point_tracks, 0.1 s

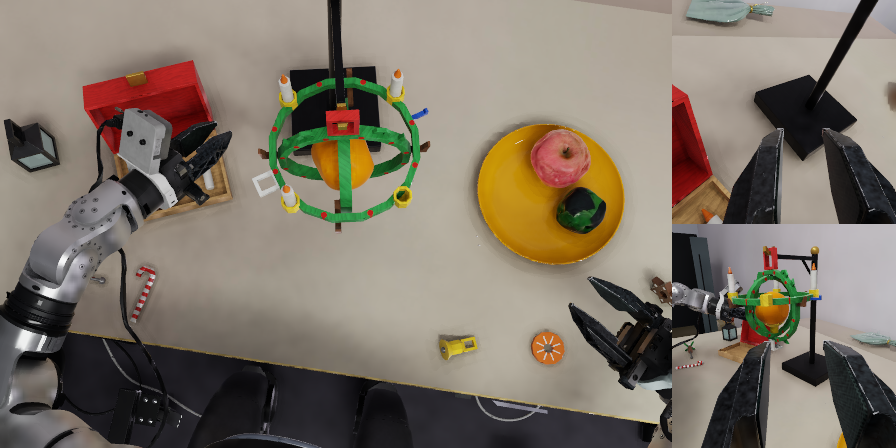R 245 72 617, -76 -64 -11, 62 -76 19, 30. L -138 -105 738, 63 -63 45, 77 49 -41, 22. Camera 828, 0 -24 -97
0: (674.9, 374.9, 0.631)
1: (574.5, 318.7, 0.612)
2: (602.3, 278.6, 0.622)
10: (136.2, 196.5, 0.683)
11: (229.4, 141.5, 0.729)
12: (204.3, 126.2, 0.747)

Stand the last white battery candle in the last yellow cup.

0: (674.6, 374.8, 0.631)
1: (574.4, 318.7, 0.612)
2: (602.1, 278.5, 0.622)
10: (137.4, 203.9, 0.694)
11: (221.7, 150.5, 0.758)
12: (194.7, 140.1, 0.774)
